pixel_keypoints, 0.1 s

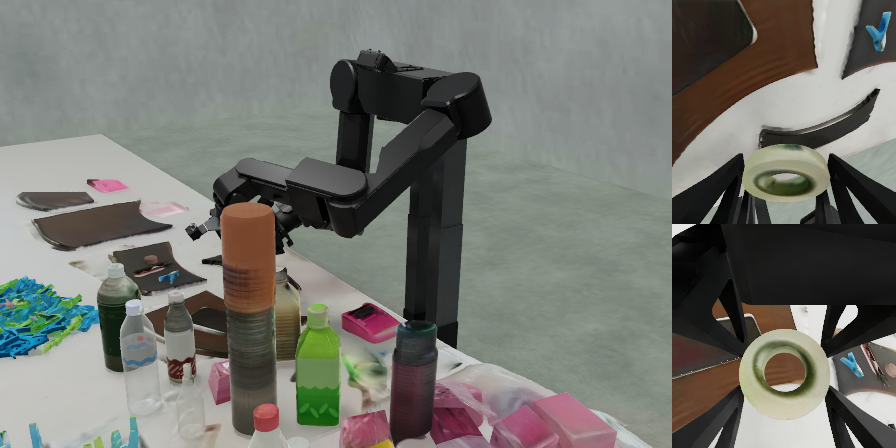R -206 53 1736, -81 58 -12, -52 -60 61, 62. L -241 56 1709, -8 74 67, -52 -61 61, 65. Base. Camera 800, 0 -94 -34

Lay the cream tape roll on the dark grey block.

R454489500420547502407520498 L396478500387515504407558496 B500500500
